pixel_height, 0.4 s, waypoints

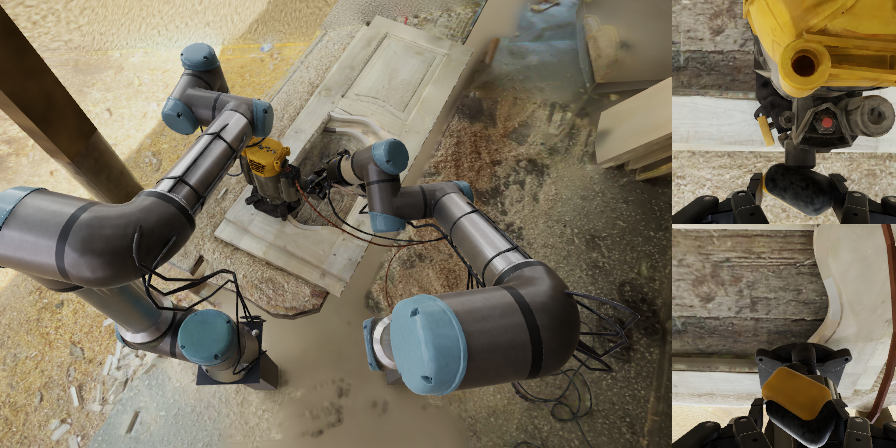R -51 877 579, -58 76 29, -44 1 -90, 58. L -268 881 686, 5 100 -3, -44 0 -90, 57. Camera 1084, 1 89 46, 100 -1 0

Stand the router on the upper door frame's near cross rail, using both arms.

R326207204499500500460 L247173201499500500459
